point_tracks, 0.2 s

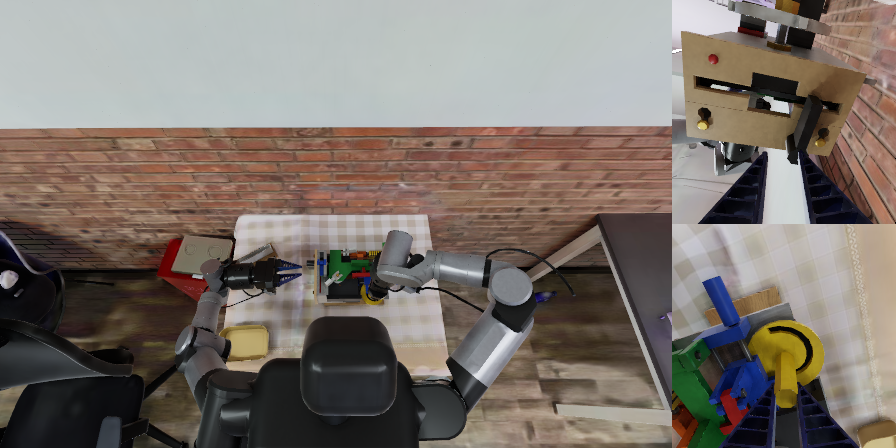R 124 207 1098, -1 44 90, -28 86 -43, 18. L -122 155 1124, 100 -6 -1, -4 -76 65, 27. Camera 1296, 0 -45 -89
0: (378.8, 277.0, 0.990)
1: (375.7, 282.9, 1.106)
2: (373.0, 293.9, 1.090)
10: (262.9, 273.4, 1.126)
11: (299.3, 265.1, 1.140)
12: (298.9, 277.3, 1.109)

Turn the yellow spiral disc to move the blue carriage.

0: (379.1, 276.8, 0.992)
1: (375.7, 283.8, 1.106)
2: (373.7, 293.1, 1.092)
10: (262.8, 271.7, 1.124)
11: (299.3, 263.4, 1.138)
12: (298.9, 275.9, 1.109)
